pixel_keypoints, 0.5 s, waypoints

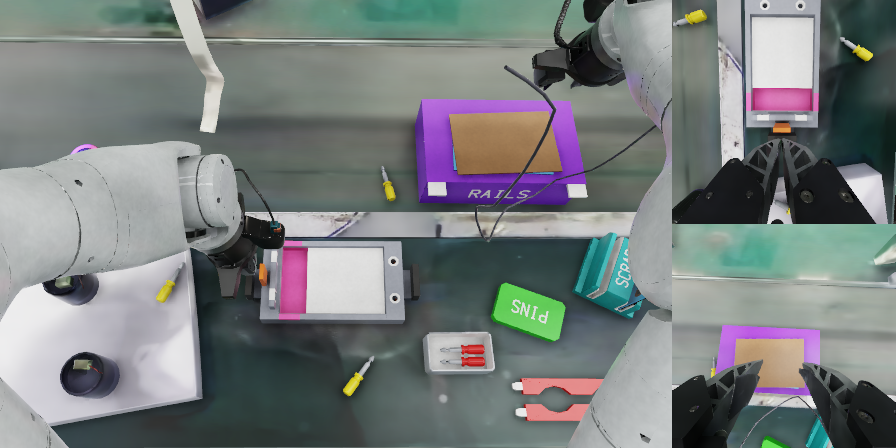R 333 -207 757, -2 3 100, 100 0 2, 50. L -129 62 781, 14 38 92, 0 92 -38, 0. Camera 859, 1 -38 -92

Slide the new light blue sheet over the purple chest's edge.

R697277678648312652690310652 L390518500416569500417551500
